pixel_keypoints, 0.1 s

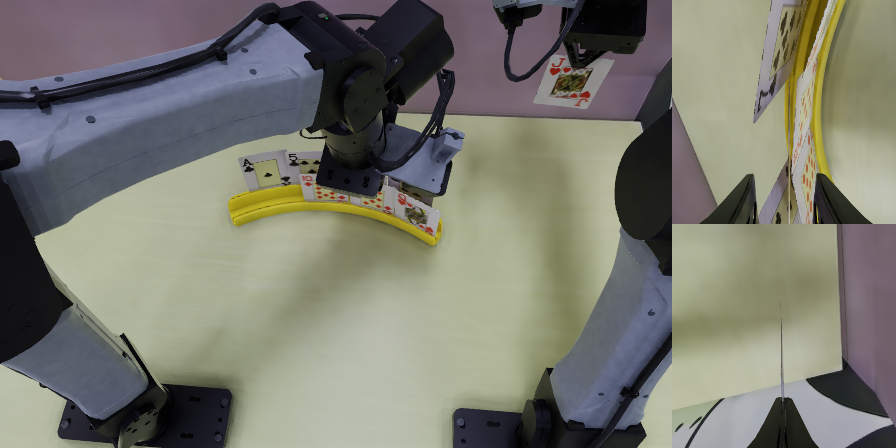R 267 -182 516, 17 37 91, 25 -91 32, 0. L 33 -69 572, 13 16 98, -25 96 -12, 29. Camera 611, -4 -46 -89

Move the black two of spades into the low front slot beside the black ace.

R784123500742260501743243499 L517369529519453521530392524
